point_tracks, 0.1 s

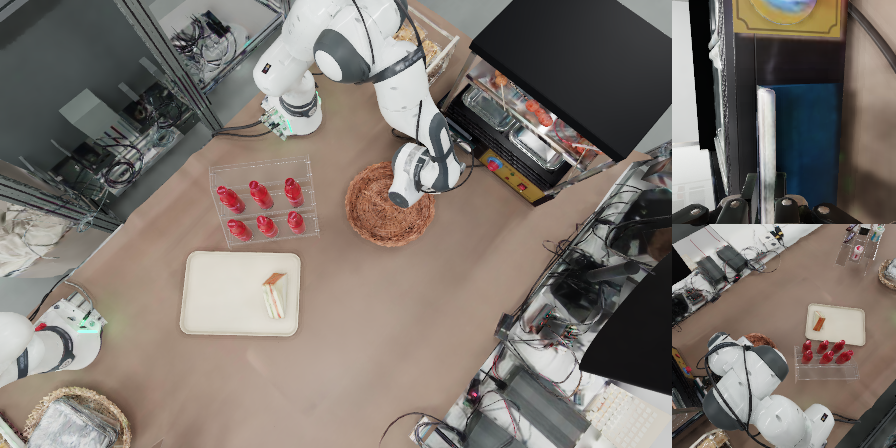R 392 -284 1199, 63 -62 48, -23 43 87, 12. Camera 1214, 0 -21 -98
0: (435.5, 157.8, 1.141)
1: (455.8, 135.7, 1.185)
2: (450.9, 141.8, 1.212)

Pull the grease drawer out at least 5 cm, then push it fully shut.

0: (437.5, 154.6, 1.143)
1: (457.1, 134.3, 1.192)
2: (454.0, 138.2, 1.209)
